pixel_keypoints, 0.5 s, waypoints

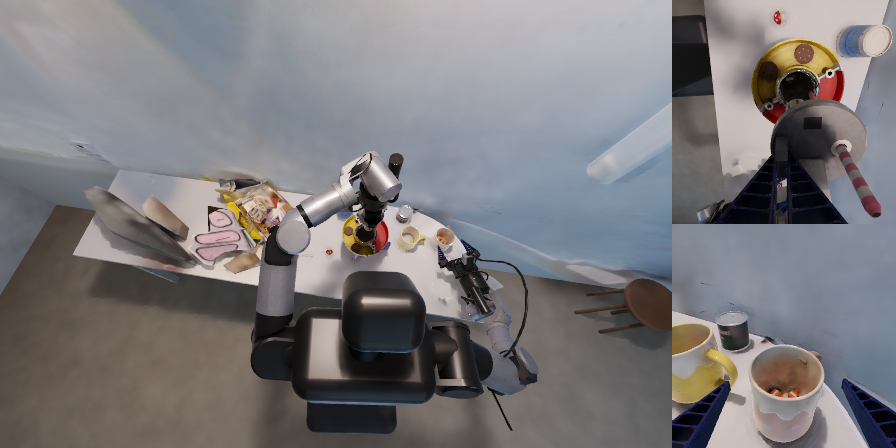R 488 86 1221, -25 -80 55, 96 -27 4, 102. L 121 -13 981, 1 39 92, 6 -92 39, 10. Camera 1270, -1 -40 -92

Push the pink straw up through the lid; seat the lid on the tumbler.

R627567500599537500628523500 L536490601532506588532513592
